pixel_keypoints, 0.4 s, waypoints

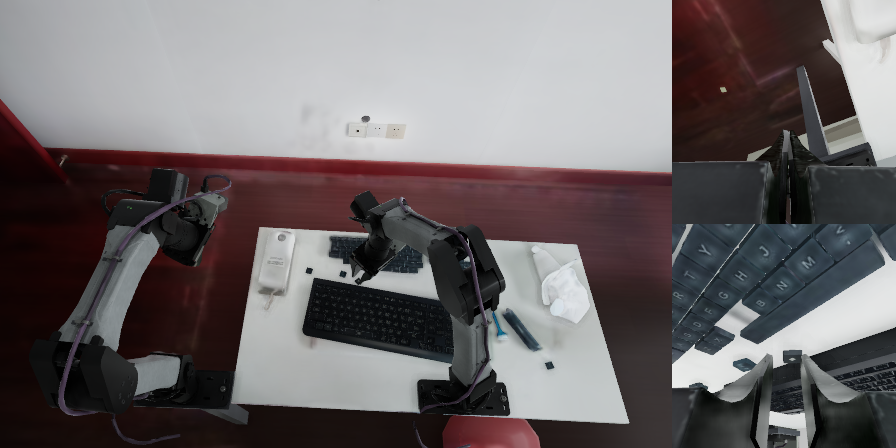R 62 134 1048, -10 55 83, 67 66 -35, 23. L -302 77 884, 14 23 96, 88 41 -22, 0. Camera 988, 2 -51 -86

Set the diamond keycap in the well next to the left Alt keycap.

R532546502521573500531587503 L333539499366555499359549499
